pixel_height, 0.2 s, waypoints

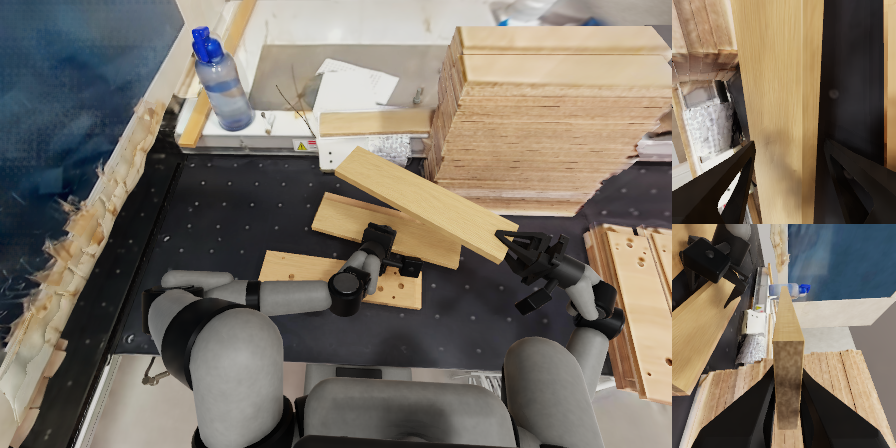R 297 524 263, -82 0 58, 2 -100 4, 18. L 104 689 343, 39 63 67, -20 77 -61, 67. Camera 738, -2 87 49, 100 2 0

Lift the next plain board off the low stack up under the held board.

R499238215500500500482 L383241046499500501501
